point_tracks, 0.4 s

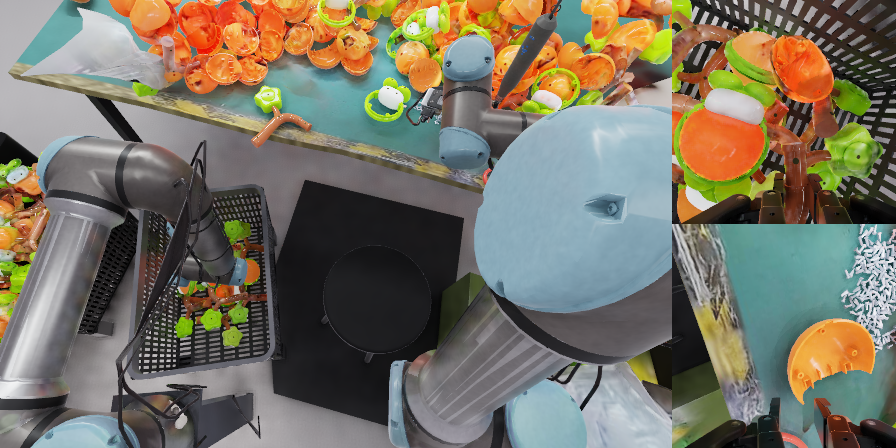R 305 -186 831, 33 23 92, 47 -88 5, 32. L -440 85 1240, -10 26 96, -52 -84 17, 22. Camera 1490, 3 -40 -92
0: (466.8, 119.1, 0.721)
1: (461.5, 154.2, 0.830)
2: (471.5, 135.0, 0.832)
10: (200.9, 241.0, 1.124)
11: (207.3, 243.2, 1.243)
12: (212.8, 253.5, 1.236)

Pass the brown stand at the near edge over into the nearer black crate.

0: (452.1, 116.2, 0.723)
1: (448.7, 151.5, 0.832)
2: (458.6, 132.3, 0.834)
10: (200.8, 241.2, 1.124)
11: (208.7, 246.0, 1.242)
12: (211.3, 250.9, 1.238)
